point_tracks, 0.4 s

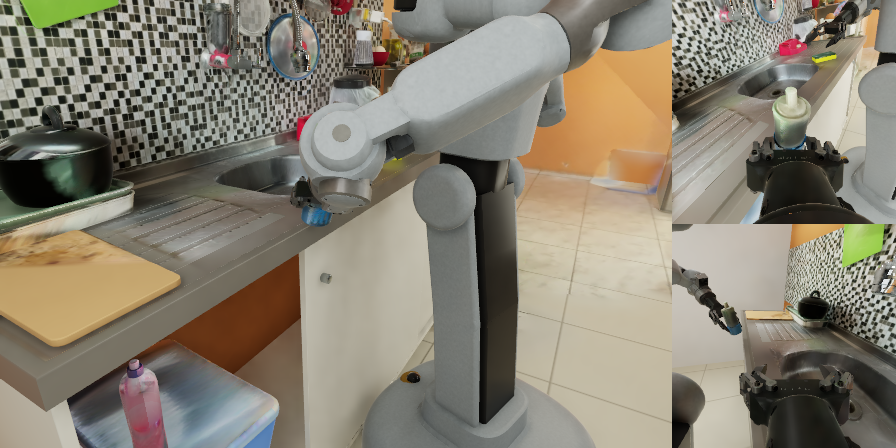R 67 -234 1074, -76 52 -40, -63 -39 67, 92. L -31 -28 762, -16 17 97, 98 15 13, 56. Camera 304, 0 -93 -37
0: (397.2, 109.0, 1.122)
1: (378.9, 135.0, 1.036)
2: (348.4, 123.7, 1.112)
10: (327.8, 191.4, 0.645)
11: (339.3, 211.1, 0.767)
12: (296.7, 204.3, 0.757)

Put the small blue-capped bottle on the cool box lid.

0: (402.4, 109.7, 1.137)
1: (383.2, 135.7, 1.054)
2: (354.2, 125.2, 1.134)
10: (334.0, 221.4, 0.623)
11: (326.4, 235.1, 0.741)
12: (306.3, 233.8, 0.733)
